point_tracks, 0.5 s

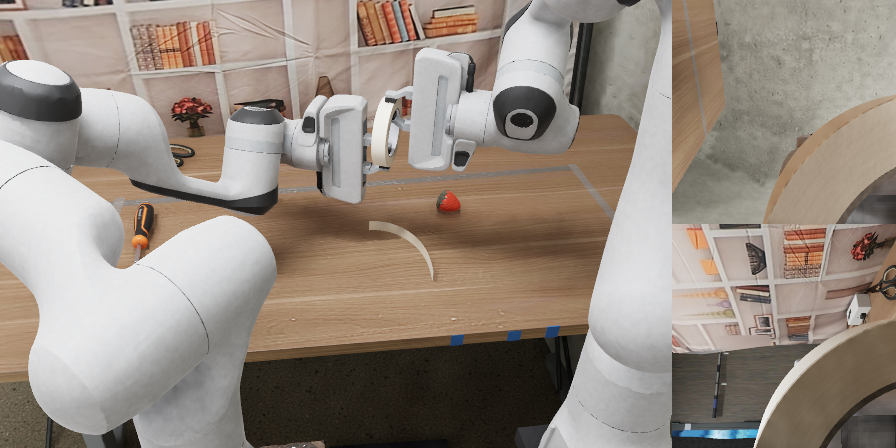R 92 -193 1053, -95 -18 25, 1 81 59, 20. L 84 -118 1114, 95 17 -26, -1 -80 -59, 20. Camera 773, -1 -81 -59
0: (465.0, 116.6, 1.023)
1: (392.4, 95.4, 1.042)
2: (391.3, 117.9, 1.065)
10: (319.3, 146.7, 1.145)
11: (384.8, 146.4, 1.102)
12: (384.1, 166.3, 1.126)

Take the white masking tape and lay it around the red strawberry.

0: (464.3, 116.1, 1.023)
1: (391.4, 101.2, 1.048)
2: (391.0, 112.4, 1.060)
10: (320.5, 146.4, 1.145)
11: (386.3, 138.8, 1.093)
12: (385.1, 172.8, 1.134)
